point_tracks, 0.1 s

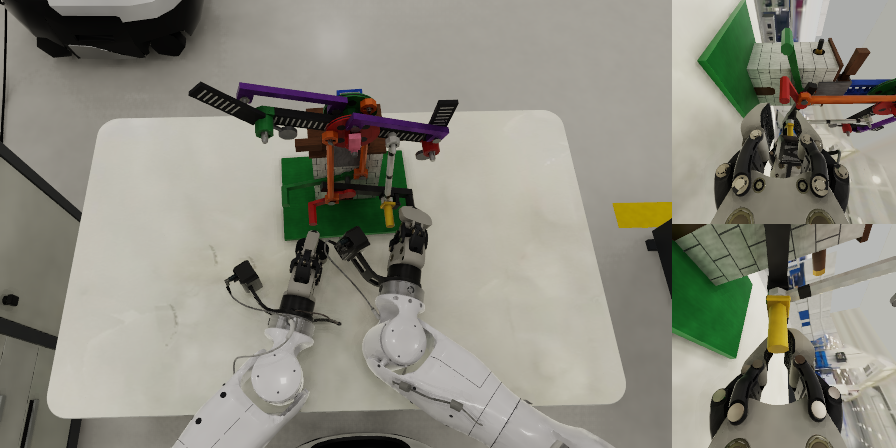R 137 -18 898, 18 -87 46, 31 -39 -87, 14. L -40 27 877, 20 -90 39, 0 -39 -92, 27. Camera 897, 0 -39 -92
0: (404.2, 274.9, 0.843)
1: (407.7, 217.8, 0.913)
2: (416.1, 210.1, 0.883)
10: (297.8, 304.8, 0.831)
11: (313.1, 234.5, 0.855)
12: (314.1, 244.2, 0.899)

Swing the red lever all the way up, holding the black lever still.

0: (403.7, 276.7, 0.846)
1: (407.8, 219.2, 0.913)
2: (414.4, 213.0, 0.890)
10: (300.4, 301.8, 0.831)
11: (313.9, 231.4, 0.856)
12: (315.0, 241.3, 0.900)
